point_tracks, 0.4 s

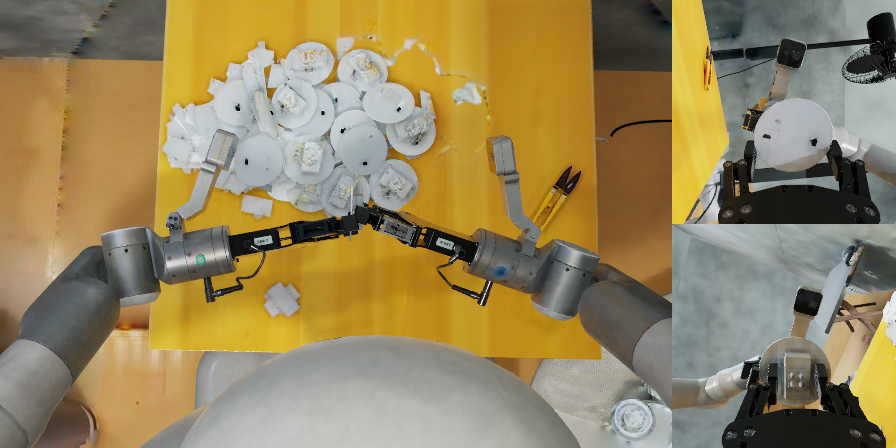R 35 -12 1113, -94 -32 -11, -5 -19 98, 33. L 11 3 1109, 98 -18 1, -1 -8 -100, 65. Camera 1261, 0 -17 -99
0: (460.6, 245.9, 1.125)
1: (367.5, 218.0, 1.086)
2: (363.9, 209.9, 1.139)
10: (244.7, 245.1, 1.108)
11: (345.8, 223.4, 1.067)
12: (345.5, 229.0, 1.151)

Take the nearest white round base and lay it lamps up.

0: (460.5, 246.1, 1.126)
1: (366.9, 217.1, 1.094)
2: (364.3, 211.1, 1.133)
10: (244.9, 245.3, 1.108)
11: (345.9, 223.9, 1.070)
12: (345.7, 229.0, 1.148)
